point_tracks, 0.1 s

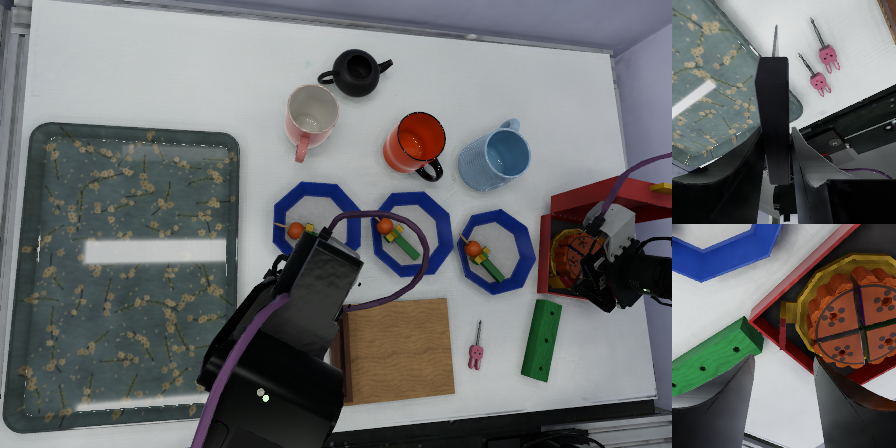R 422 95 714, -36 -6 93, 77 -58 26, 43. L -86 136 508, -11 1 99, 82 56 8, 18. Camera 708, 21 -15 -97
0: (662.5, 295.4, 0.602)
1: (574.3, 291.7, 0.706)
2: (597.4, 268.6, 0.722)
10: (256.7, 370.5, 0.389)
11: (277.6, 345.5, 0.510)
12: (251.3, 328.4, 0.506)

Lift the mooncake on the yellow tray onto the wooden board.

0: (652.4, 295.0, 0.615)
1: (571.0, 287.4, 0.722)
2: (586.9, 272.1, 0.733)
10: (256.8, 370.5, 0.389)
11: (271.4, 341.5, 0.509)
12: (257.5, 332.4, 0.507)
